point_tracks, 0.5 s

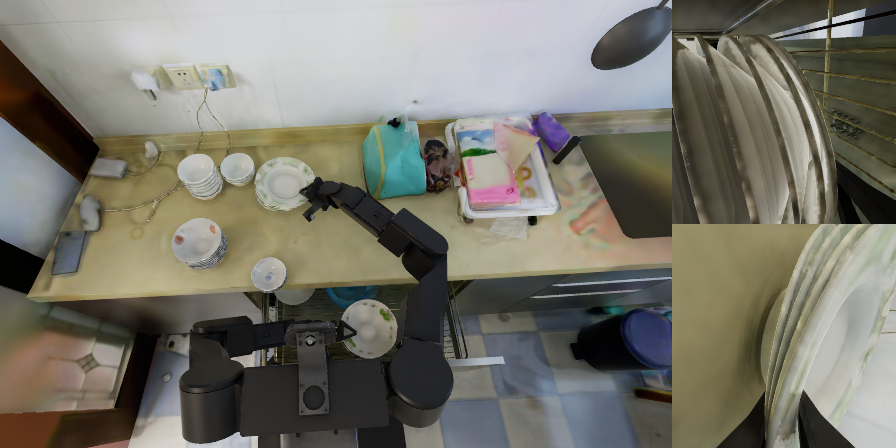R -110 -106 1156, -74 -10 66, -48 -61 -63, 17. L 44 398 1221, 87 23 43, -49 39 78, 71. Camera 1021, -1 -46 -89
0: (329.4, 194.8, 1.076)
1: (306.7, 196.7, 1.167)
2: (301.0, 189.6, 1.144)
10: (318.6, 330.9, 1.169)
11: (341.9, 335.7, 1.257)
12: (354.9, 332.4, 1.185)

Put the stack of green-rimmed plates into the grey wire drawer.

0: (329.4, 190.9, 1.058)
1: (304.6, 192.0, 1.143)
2: (301.4, 188.1, 1.130)
10: (318.1, 331.0, 1.170)
11: (341.3, 335.6, 1.258)
12: (354.4, 332.1, 1.187)
